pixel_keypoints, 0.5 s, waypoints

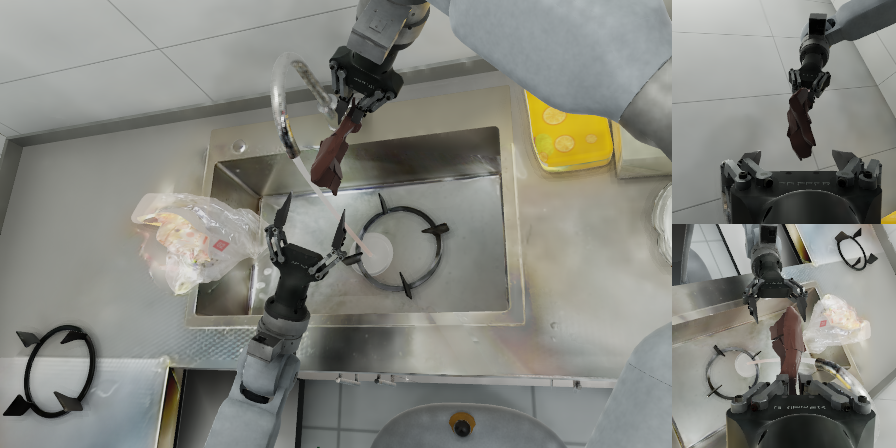R 13 -140 756, -23 43 87, -88 -48 0, 12. L -29 -31 828, 28 -92 -28, 93 34 -18, 86. Camera 1169, -35 -32 -88

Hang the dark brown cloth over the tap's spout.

R530241471511341474498332472 L469562503518475495457443493
